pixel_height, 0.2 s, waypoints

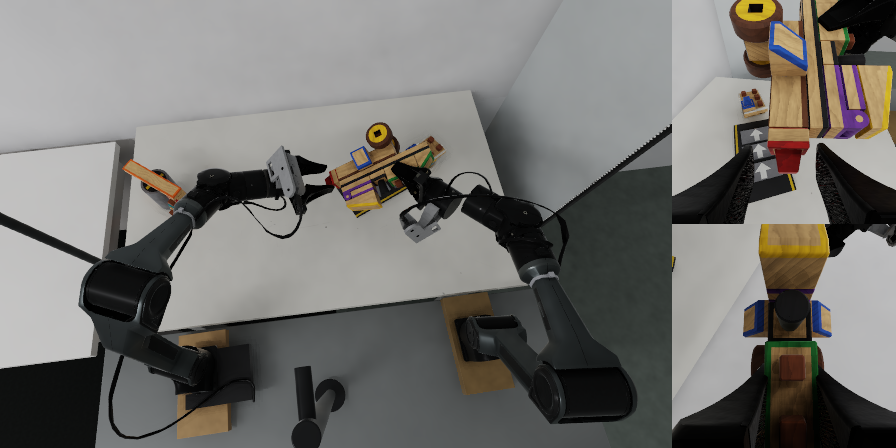R 118 650 368, -68 21 70, -39 -91 -11, 31. L -41 695 378, 90 35 27, 29 -1 -96, 49. Camera 908, -2 93 37, 100 2 0

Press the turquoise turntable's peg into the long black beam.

R402172258499500501469 L308175226507497502499
